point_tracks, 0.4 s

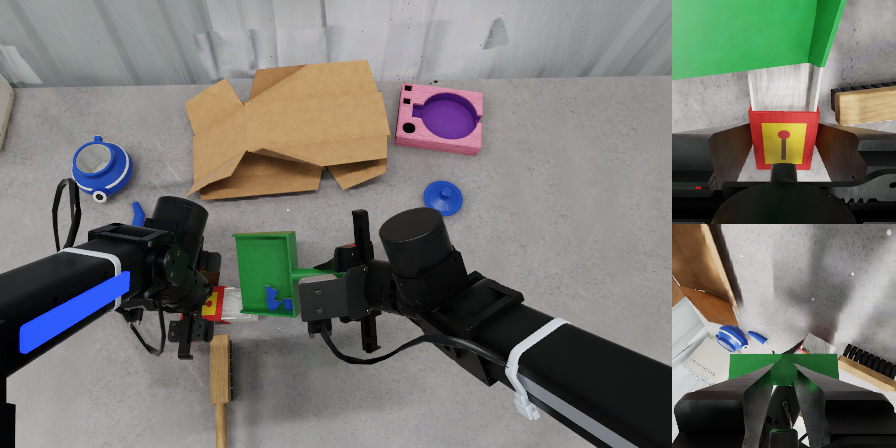R -16 66 613, -69 -4 73, 8 99 13, 17. L -190 124 711, 7 38 92, -1 93 -38, 52. Camera 740, 1 -39 -92
0: (395.1, 287.1, 0.526)
1: (322.4, 260.6, 0.611)
2: (324.7, 288.2, 0.615)
10: (180.8, 285.4, 0.600)
11: (208.0, 329.7, 0.697)
12: (213.3, 282.5, 0.724)

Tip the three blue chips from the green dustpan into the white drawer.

0: (374.1, 276.5, 0.505)
1: (315.6, 264.3, 0.604)
2: (317.8, 279.5, 0.605)
10: (180.9, 285.5, 0.600)
11: (208.3, 327.4, 0.699)
12: (213.1, 284.8, 0.723)
